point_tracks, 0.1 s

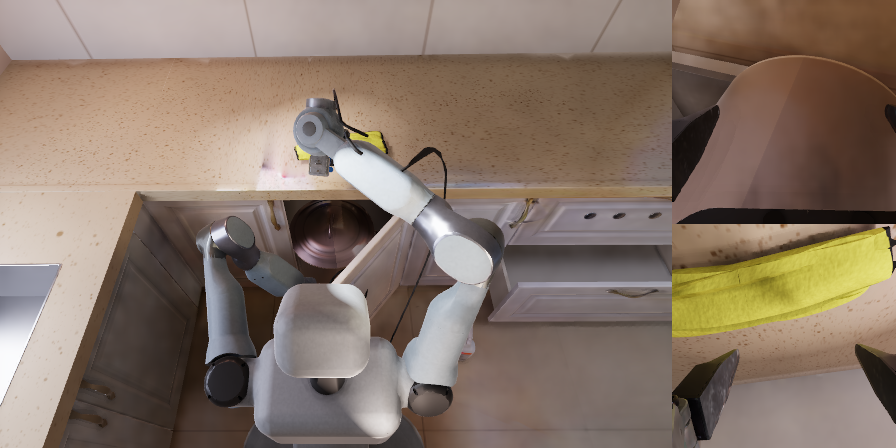R -26 -234 1040, 2 -20 98, -99 -10 0, 76. L -17 272 1516, 27 14 95, -95 19 24, 100. Camera 1532, -2 -55 -83
0: (324.0, 134.4, 0.923)
1: (344.4, 137.3, 1.040)
2: (308.2, 133.6, 1.040)
10: (322.3, 295.4, 1.402)
11: (316.9, 296.8, 1.530)
12: (346.5, 292.1, 1.502)

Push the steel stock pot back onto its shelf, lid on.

0: (324.0, 134.4, 0.922)
1: (344.3, 137.3, 1.040)
2: (308.3, 133.6, 1.040)
10: (322.3, 295.1, 1.404)
11: (316.8, 296.0, 1.533)
12: (346.5, 291.4, 1.505)
